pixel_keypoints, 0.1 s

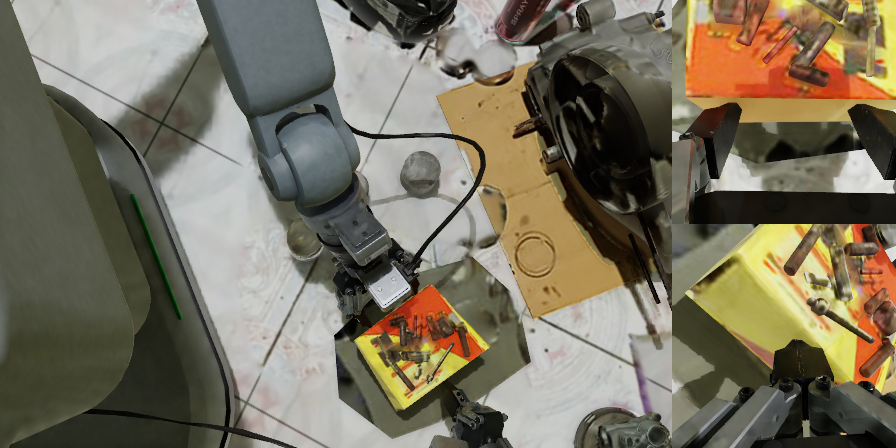R 142 209 899, -30 -50 81, 19 -87 -46, 0. L 76 116 916, 36 62 70, -81 58 -10, 70. Camera 1018, 0 -16 -99

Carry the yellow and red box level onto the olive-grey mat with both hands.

R643826516596732512601712510 L532568502535678499591616499
